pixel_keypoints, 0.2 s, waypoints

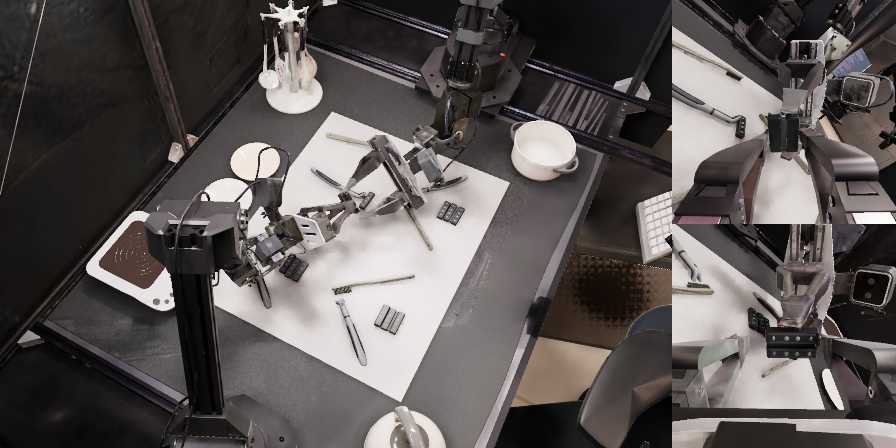R 36 -38 1118, -76 60 -23, -52 -79 -32, 55. L 15 -32 1113, 76 -45 46, 52 2 -85, 26. Camera 989, 0 -56 -83

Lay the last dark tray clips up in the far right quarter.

R569411504530495505507442504 L455522500512475510506475490
